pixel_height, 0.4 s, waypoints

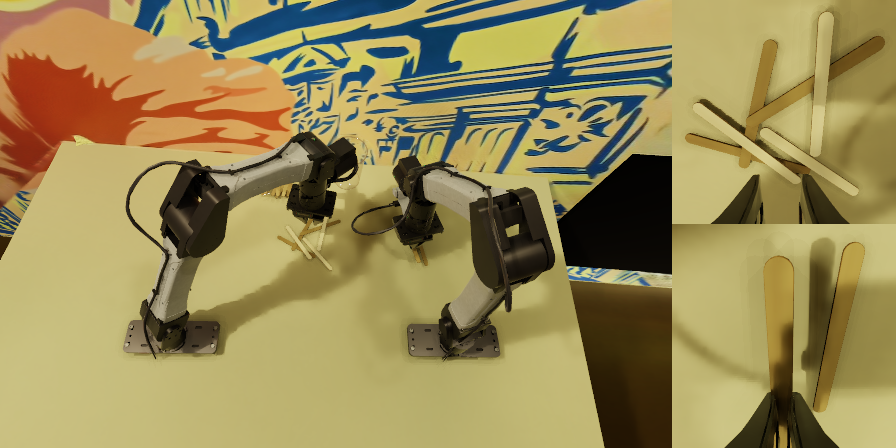R 208 881 418, 6 99 -10, 97 -3 24, 9. L -42 840 459, -6 100 -2, 98 5 -19, 20. Camera 925, 2 88 47, 100 -2 0

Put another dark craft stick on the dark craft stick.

R416242043502507503498 L318220082502499497501
